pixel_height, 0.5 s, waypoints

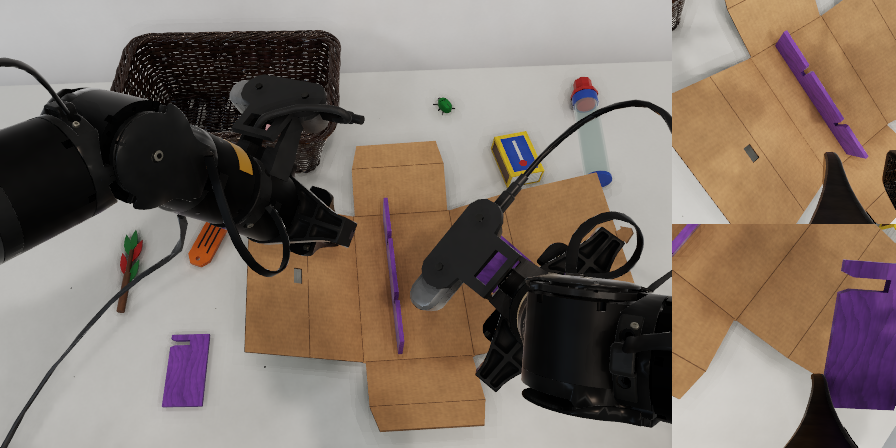R 155 472 192, 23 87 44, 63 -48 61, 44. L -38 443 257, 44 87 24, 82 -28 -50, 26. Camera 625, -4 86 50, 100 5 0

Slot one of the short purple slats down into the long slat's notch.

R555287192522456485494 L387207230504542472501
